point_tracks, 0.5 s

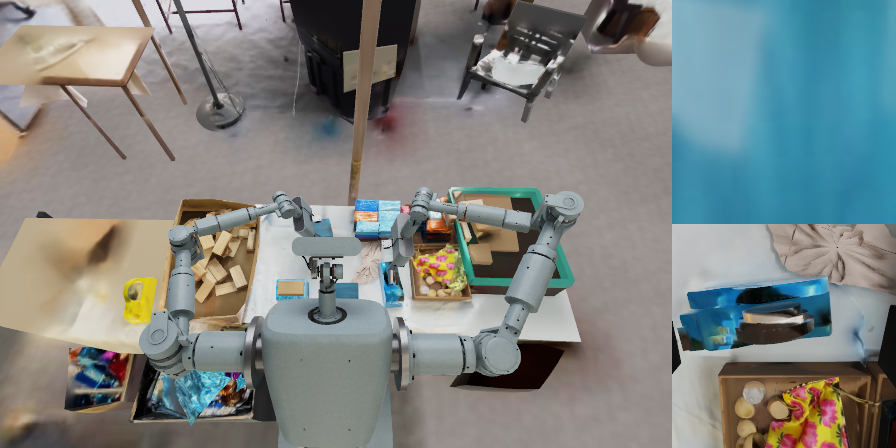R 202 116 1328, -13 48 87, 2 -88 48, 88. L -77 30 1532, 40 40 83, 16 86 -49, 75. Camera 1474, -2 -49 -87
0: (400.7, 241.6, 1.223)
1: (392.2, 269.7, 1.302)
2: (390.5, 242.5, 1.354)
10: (304.5, 219.4, 1.432)
11: (319.4, 241.0, 1.508)
12: (316.3, 221.4, 1.555)

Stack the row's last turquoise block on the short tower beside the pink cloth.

0: (400.4, 242.7, 1.224)
1: (392.1, 271.0, 1.301)
2: (390.1, 243.8, 1.354)
10: (311.6, 230.4, 1.412)
11: (325.2, 251.4, 1.490)
12: (323.0, 232.6, 1.533)
